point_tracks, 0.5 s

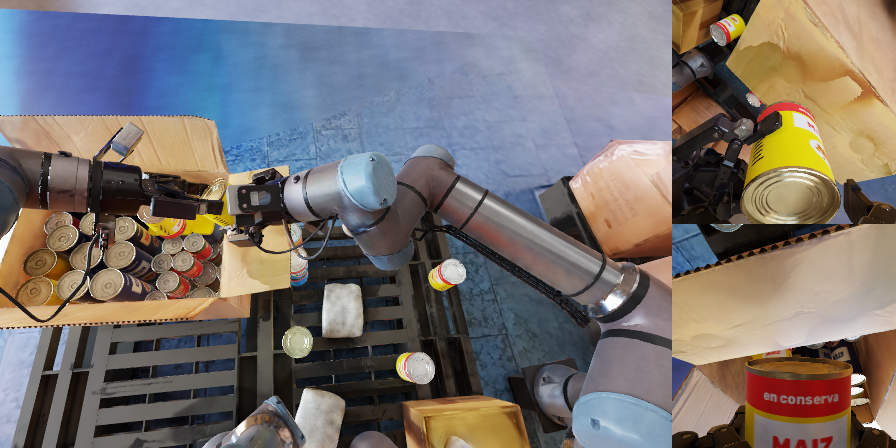R -195 -21 584, -80 11 58, -20 87 -44, 74. L -210 -45 544, 78 5 62, -55 -39 73, 87. Camera 1102, 7 -39 -92
0: (276.6, 203.0, 0.514)
1: (240.6, 192.1, 0.605)
2: (223.3, 235.0, 0.564)
10: (134.4, 190.3, 0.470)
11: (208.0, 188.9, 0.584)
12: (224.7, 209.4, 0.505)

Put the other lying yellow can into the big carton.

0: (276.5, 202.9, 0.514)
1: (237.0, 200.6, 0.596)
2: (227.1, 225.1, 0.572)
10: (144.5, 195.8, 0.481)
11: (214.8, 193.4, 0.595)
12: (232.2, 214.3, 0.515)
